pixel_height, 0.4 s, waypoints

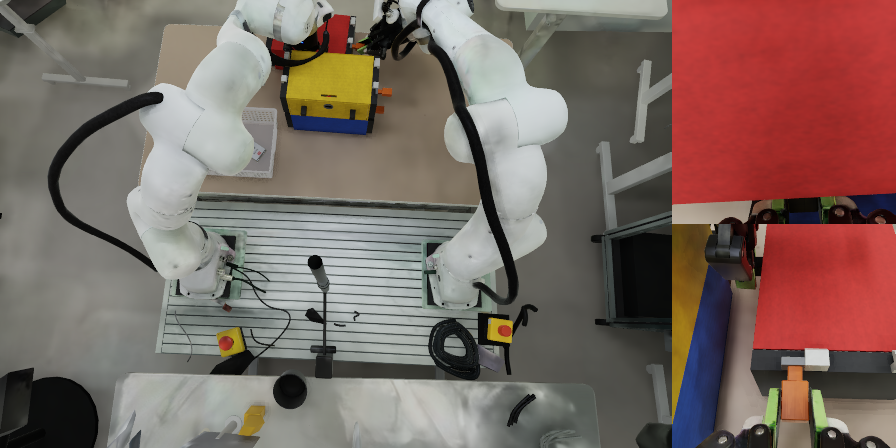R 79 1052 795, -76 64 10, 13 0 99, 20. L -93 1091 756, -1 100 -5, 99 0 -13, 19. Camera 1164, 0 98 22, 100 0 0

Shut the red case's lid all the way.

R362047112500500500518 L308065070502499499519
